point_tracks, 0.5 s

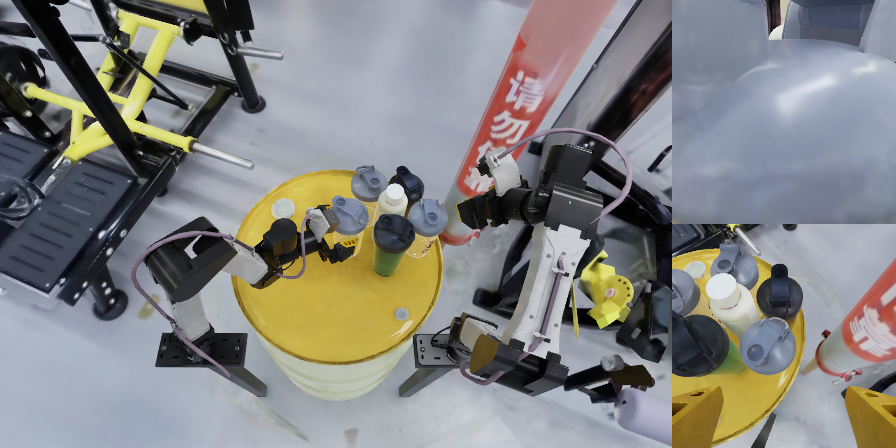R 287 -51 788, -36 -16 92, 86 -43 26, 73. L 25 7 970, 88 -35 33, 47 77 -43, 82. Camera 986, 0 -49 -87
0: (526.6, 205.7, 0.677)
1: (460.5, 208.2, 0.776)
2: (496.2, 189.0, 0.800)
10: (302.4, 244.5, 0.930)
11: (356.2, 242.9, 0.948)
12: (336.4, 211.2, 0.992)

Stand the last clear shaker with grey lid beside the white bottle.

0: (526.6, 205.6, 0.677)
1: (460.5, 208.3, 0.776)
2: (496.2, 189.0, 0.800)
10: (311.0, 243.0, 0.948)
11: (362.7, 240.1, 0.968)
12: (345.0, 212.1, 1.008)
